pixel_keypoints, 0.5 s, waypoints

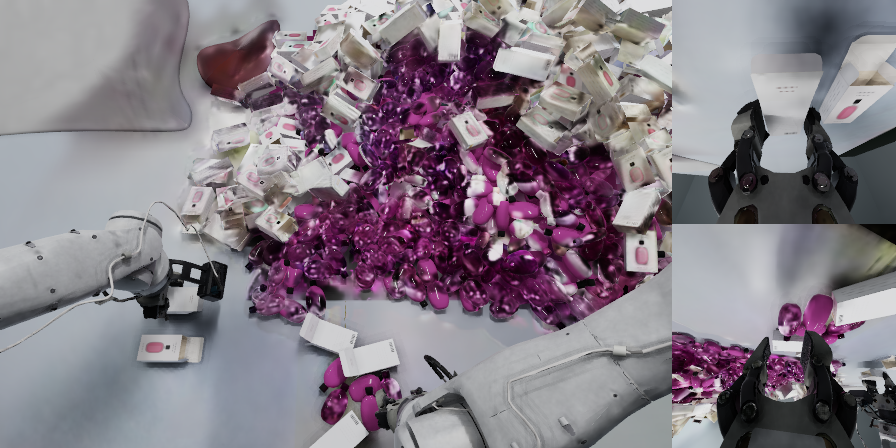R 109 300 670, -4 24 97, -95 29 -11, 43. L -336 150 779, -16 46 88, 0 89 -46, 51. Camera 805, 0 -43 -90

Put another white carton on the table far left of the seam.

R578790521578759517545773519 L318585511330638512336591508
